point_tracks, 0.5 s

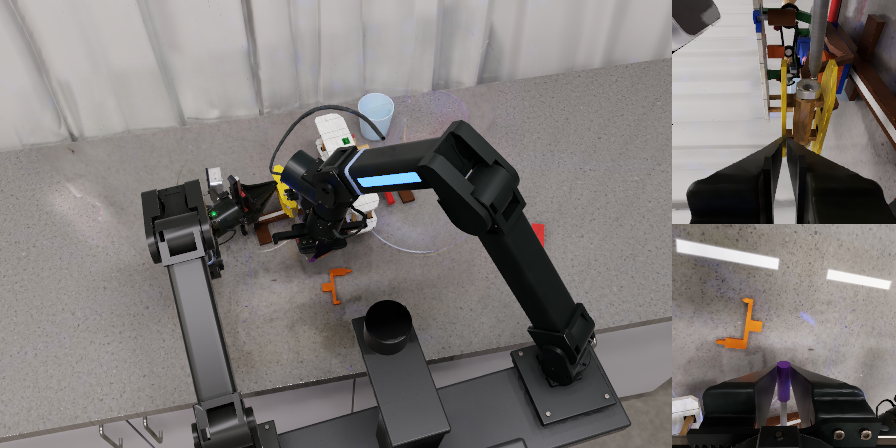R -43 57 1194, -24 57 78, -92 13 -37, 14. L -121 -72 1264, 76 -54 36, -2 53 85, 3. Camera 1146, 0 -52 -85
0: (327.0, 217.1, 1.100)
1: (320.7, 254.3, 1.201)
2: (303.4, 257.1, 1.188)
10: (220.7, 219.7, 1.221)
11: (273.0, 189.7, 1.274)
12: (272.3, 182.6, 1.254)

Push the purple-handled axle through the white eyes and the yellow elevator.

0: (325.7, 210.3, 1.107)
1: (317.8, 248.2, 1.206)
2: (302.9, 250.6, 1.195)
10: (220.6, 219.7, 1.221)
11: (272.8, 189.1, 1.272)
12: (272.2, 183.1, 1.255)
